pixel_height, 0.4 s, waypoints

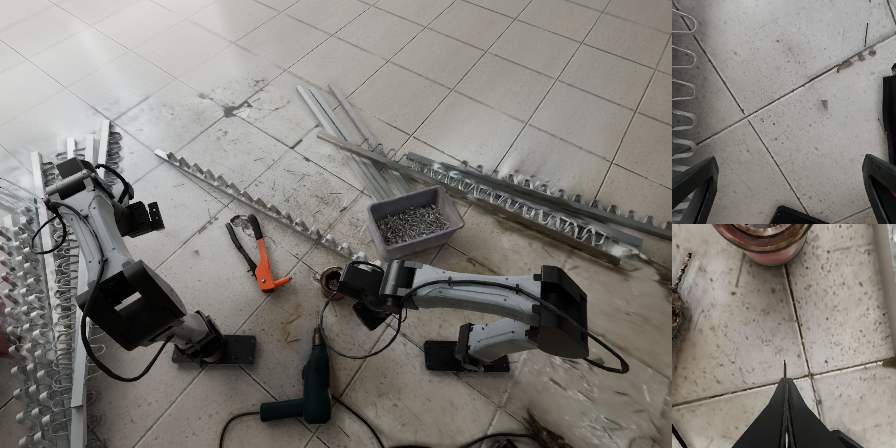R 81 820 235, -10 99 11, 78 1 63, 1. L -469 718 393, -10 97 22, 91 0 41, 98. Camera 911, 0 87 50, 100 0 0

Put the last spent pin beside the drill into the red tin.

R349287096501459496499 L139233192500500500501
